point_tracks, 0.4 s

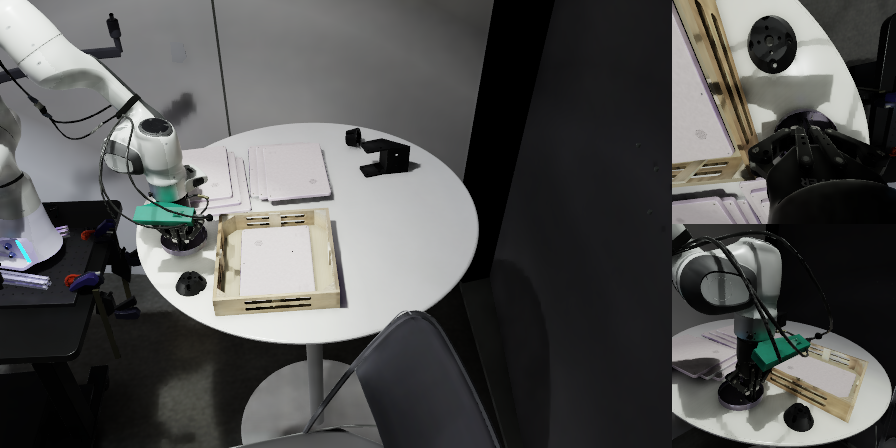R -383 52 1469, 0 76 65, -100 -5 6, 7. Camera 1006, 0 -76 -65
0: (174.4, 207.5, 1.392)
1: (188.3, 245.2, 1.469)
2: (177.7, 244.6, 1.470)

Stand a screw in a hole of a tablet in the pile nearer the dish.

0: (174.4, 207.2, 1.390)
1: (187.2, 244.7, 1.468)
2: (178.8, 244.2, 1.469)
